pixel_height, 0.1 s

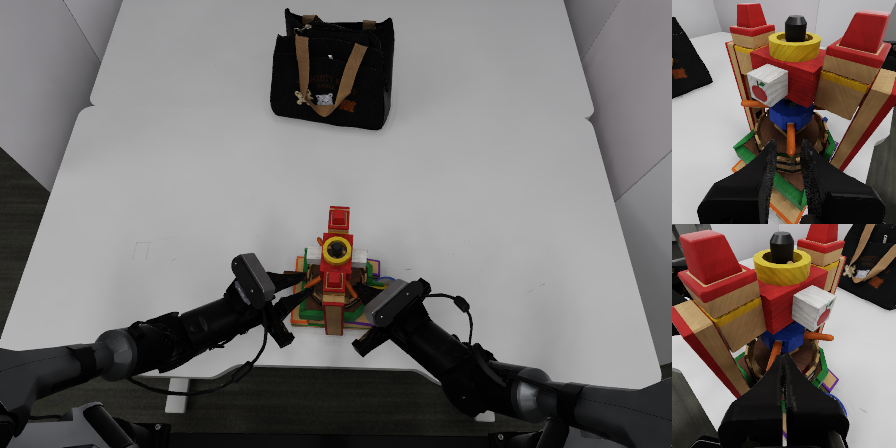R 42 694 228, -61 43 67, 74 0 67, 0. L -53 701 238, 76 42 49, 54 1 -84, 22. Camera 848, 0 90 45, 100 0 0

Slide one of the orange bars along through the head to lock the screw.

R361291153 L304286143499500499478
